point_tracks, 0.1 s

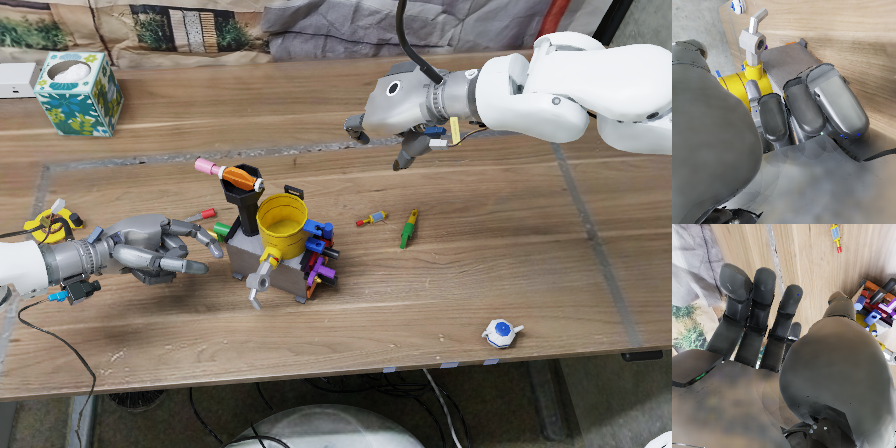R 67 -102 775, -25 58 77, -72 -65 26, 47, tips -69 134 238, -71 194 236, -92 134 186, -105 129 163, -107 127 139. L -185 57 802, 86 51 0, 17 -28 95, 47, tips -76 132 220, -75 192 221, -36 153 135, -15 153 131, 1 157 123. Camera 876, 0 -55 -84
0: (415.2, 82.5, 0.682)
1: (402.3, 165.1, 0.766)
2: (366.3, 135.4, 0.784)
3: (-0.069, 0.134, 0.238)
4: (-0.071, 0.194, 0.236)
5: (-0.092, 0.134, 0.186)
6: (-0.105, 0.129, 0.163)
7: (-0.107, 0.127, 0.139)
10: (134.8, 220.7, 0.802)
11: (215.4, 256.0, 0.834)
12: (197.3, 272.1, 0.770)
13: (-0.076, 0.132, 0.220)
14: (-0.075, 0.192, 0.221)
15: (-0.036, 0.153, 0.135)
16: (-0.015, 0.153, 0.131)
17: (0.001, 0.157, 0.123)

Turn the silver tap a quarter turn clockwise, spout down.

0: (439.6, 80.6, 0.688)
1: (429.3, 164.7, 0.769)
2: (392.7, 134.2, 0.793)
3: (-0.069, 0.135, 0.238)
4: (-0.071, 0.193, 0.236)
6: (-0.105, 0.129, 0.162)
10: (139.0, 227.7, 0.815)
11: (219.4, 261.1, 0.840)
12: (200.2, 273.4, 0.772)
